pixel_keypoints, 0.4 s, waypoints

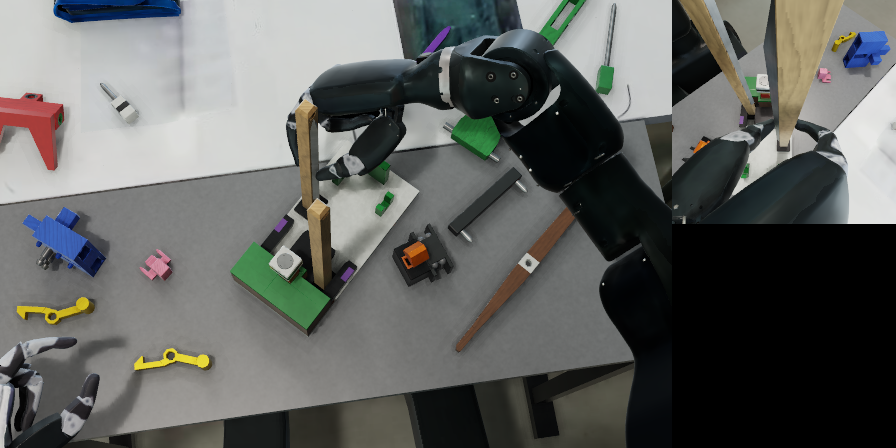R -27 -56 915, -44 72 53, -80 -58 13, 18, tips 19 95 172, 21 133 189, 2 93 123, -16 98 125, -34 101 121. L -237 130 861, 83 -51 24, -43 -84 -32, 33, tips 12 90 170, 14 143 181, 20 94 118, 37 92 111, 53 94 119. Camera 1018, 0 -27 -96

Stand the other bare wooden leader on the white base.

R527285497481440498464422496t500500500i500500500r500500500 L136815500231670499263744501t500501500i500500500
